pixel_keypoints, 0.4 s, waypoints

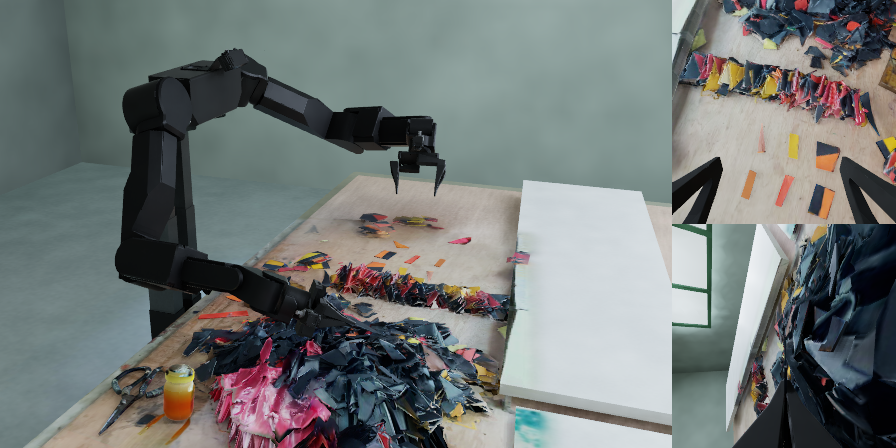R 25 188 1523, 93 35 14, -36 93 7, 1. L 199 -84 1983, -12 93 -36, -99 -7 16, 91. Camera 812, 0 -94 -34

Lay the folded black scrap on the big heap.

R451628498511655497508666497 L583385500556448500604452500
